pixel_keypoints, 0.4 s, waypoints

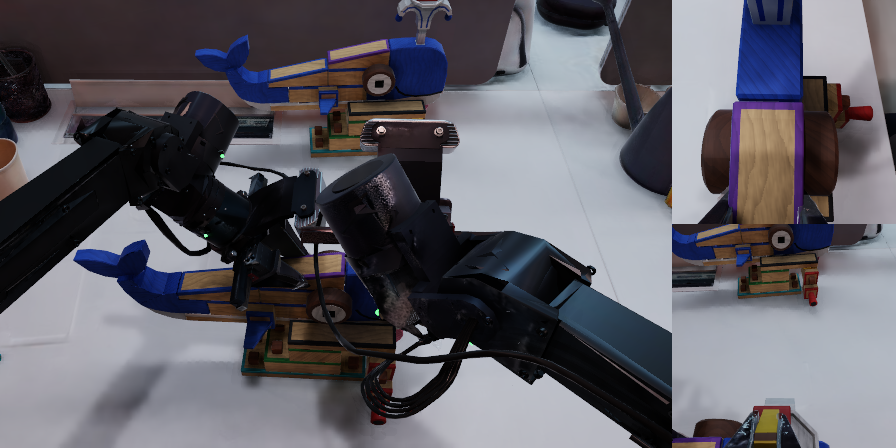R 57 -12 563, 2 -32 95, 100 3 -1, 9. L -39 50 648, 68 49 55, -4 77 -64, 31. Camera 707, 1 -64 -77

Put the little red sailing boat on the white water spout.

R570555501550481500570482500 L380487501464588506467547493
